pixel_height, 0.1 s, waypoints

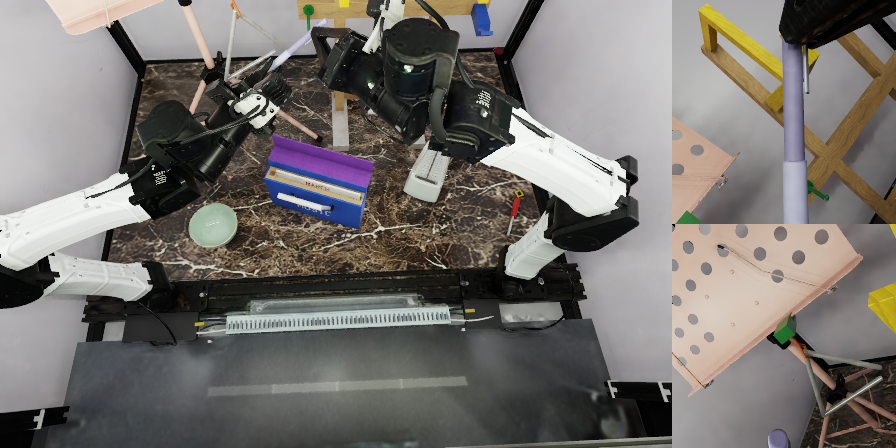R -22 368 435, -61 6 79, 61 68 42, 8. L -101 428 436, 52 -16 84, 65 71 -27, 9. Camera 878, -1 92 38, 100 1 0

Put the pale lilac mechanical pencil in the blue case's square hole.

R324035511499501501492 L274071446500501501491
